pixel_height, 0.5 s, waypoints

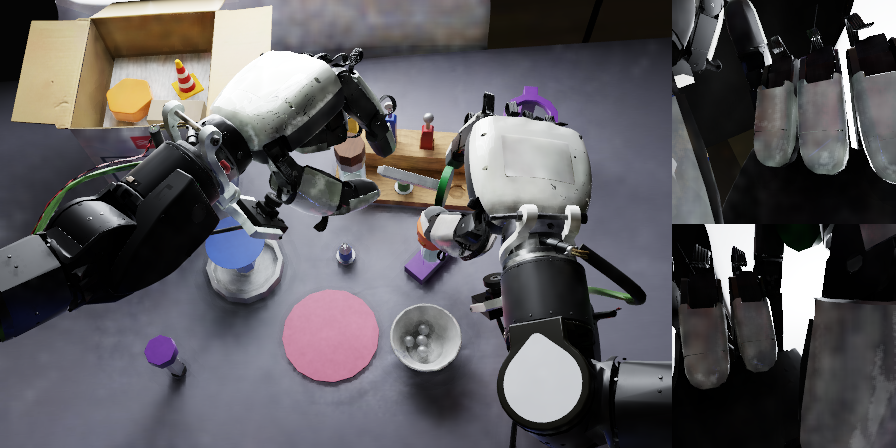R 58 557 331, -74 46 49, -36 34 -87, 36, tips 40 102 69, 43 40 74, 22 73 5, 37 71 -9, 48 71 -25. L -5 520 331, 92 29 -27, 35 -28 89, 23, tips 45 -95 69, 44 -45 72, 22 -72 11, 34 -72 -3, 47 -70 -18. Camera 712, -7 88 47, 100 8 0

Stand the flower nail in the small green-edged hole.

R447187155500500500487t500500500i500500500l500500500 L381165172505501492497t500500500i500500500
